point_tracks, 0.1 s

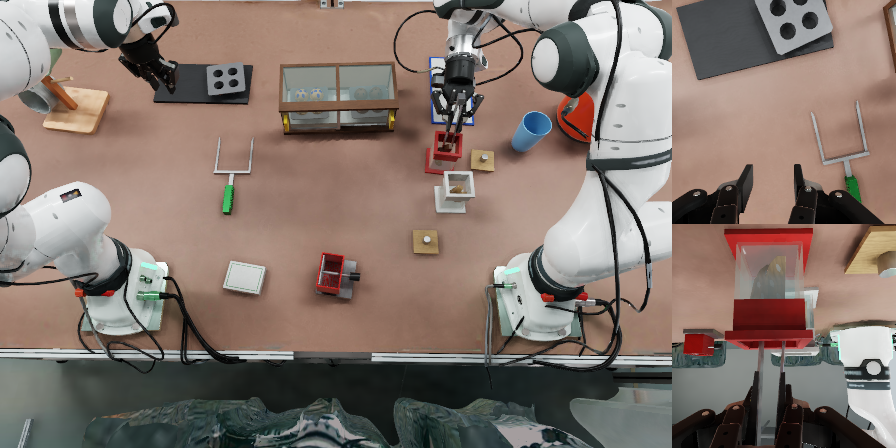R 309 -254 1033, -11 99 -3, 99 11 -5, 28. L -428 -340 981, 0 35 93, 96 24 -10, 41. Camera 1034, -1 -36 -93
0: (458.6, 81.7, 1.037)
1: (444.8, 125.9, 1.034)
2: (463.3, 127.6, 1.032)
10: (141.0, 50.0, 0.868)
11: (174.8, 89.6, 0.978)
12: (152.2, 84.5, 0.984)

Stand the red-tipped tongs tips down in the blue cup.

0: (458.4, 82.0, 1.039)
1: (445.5, 126.2, 1.037)
2: (462.9, 127.8, 1.035)
10: (141.0, 50.0, 0.868)
11: (174.6, 89.6, 0.978)
12: (152.3, 84.5, 0.983)
